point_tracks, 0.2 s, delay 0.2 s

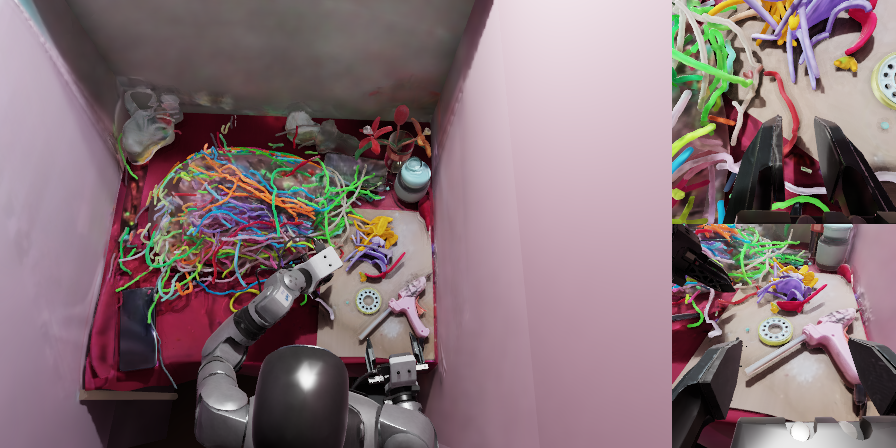R 111 237 993, -14 -77 63, 99 -12 6, 80. L -20 102 1091, 48 -12 87, 53 83 -18, 22. Camera 1108, 1 -34 -94
0: (403.6, 399.1, 0.917)
1: (366.2, 344.1, 0.989)
2: (414.4, 337.2, 0.996)
10: (297.5, 281.5, 0.987)
11: (332.1, 277.7, 1.087)
12: (322.2, 261.6, 1.095)

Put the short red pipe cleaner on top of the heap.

0: (403.6, 399.2, 0.917)
1: (366.2, 344.1, 0.989)
2: (414.4, 337.3, 0.996)
10: (300.3, 283.2, 1.024)
11: (333.4, 278.3, 1.124)
12: (322.8, 264.1, 1.133)
